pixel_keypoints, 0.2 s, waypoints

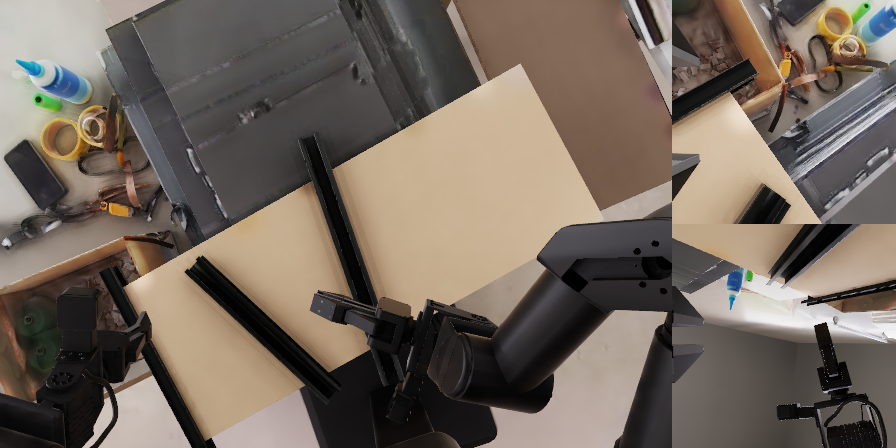R -17 115 738, -95 -28 14, -17 8 -98, 14. L -342 150 807, -9 -36 93, 99 8 12, 67. Camera 910, -2 1 -100

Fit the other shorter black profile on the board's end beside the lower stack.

R568657500490614497486621503 L267690500326629500267605494
